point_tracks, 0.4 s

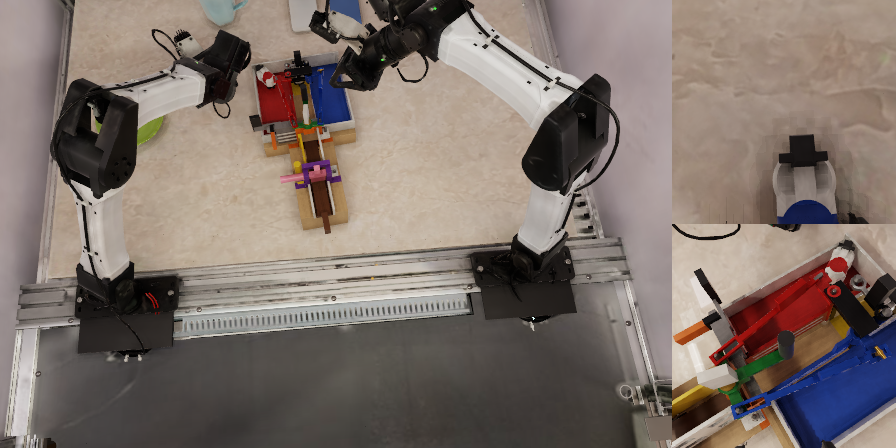R 5 -273 825, -64 12 76, 34 -84 42, 33. L -300 -325 1015, -43 -35 83, 82 -54 19, 57. Camera 912, 0 -28 -96
0: (386.2, 47.5, 0.734)
1: (333.9, 85.4, 0.814)
2: (343.7, 65.1, 0.836)
10: (213.8, 85.1, 0.915)
11: (218.0, 72.0, 1.023)
12: (188.3, 88.5, 1.008)

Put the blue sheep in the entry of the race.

0: (386.1, 47.3, 0.734)
1: (333.9, 85.1, 0.814)
2: (343.5, 65.0, 0.836)
10: (214.0, 80.7, 0.913)
11: (219.6, 67.1, 1.020)
12: (189.9, 84.0, 1.008)
